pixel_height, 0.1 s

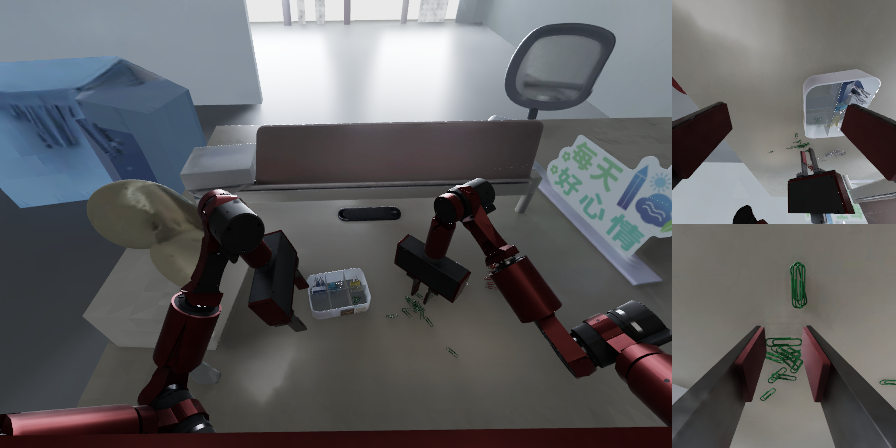R 207 691 445, 0 100 0, 71 0 -70, 29. L -80 590 355, 34 94 0, -2 0 100, 92. Base. Head 0 45. Camera 717, -1 70 71, 100 1 0

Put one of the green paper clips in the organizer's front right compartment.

R422293035499500500497 L300305127500500500499 B500500500 E500500
